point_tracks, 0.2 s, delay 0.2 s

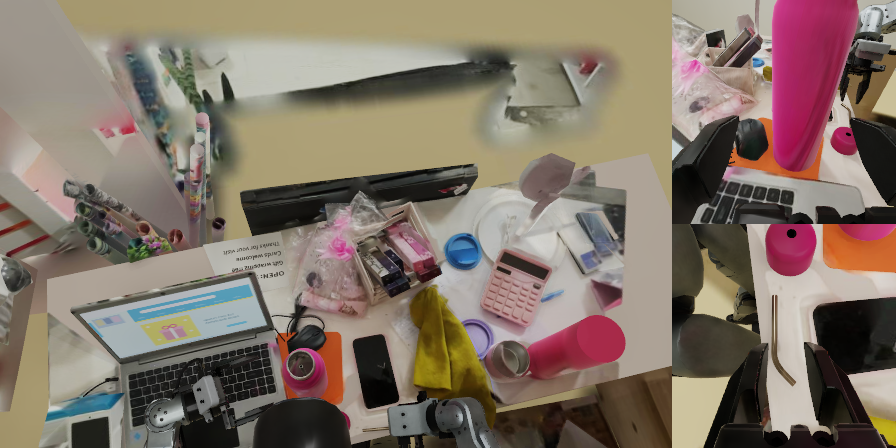R 112 381 1014, -62 33 71, -7 -92 38, 26. L -136 285 942, 93 -26 25, 35 85 -39, 82. Camera 1123, -1 -39 -92
0: (441.3, 417.1, 0.928)
1: (395.5, 434.3, 1.005)
2: (392.9, 409.0, 1.022)
10: (193.4, 406.1, 0.912)
11: (268.7, 410.9, 0.922)
12: (252.3, 355.7, 0.962)

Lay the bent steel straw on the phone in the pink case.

0: (437.1, 417.0, 0.932)
1: (392.5, 436.0, 1.008)
2: (389.1, 411.1, 1.025)
10: (197.3, 405.2, 0.913)
11: (272.1, 412.3, 0.920)
12: (257.2, 356.2, 0.959)
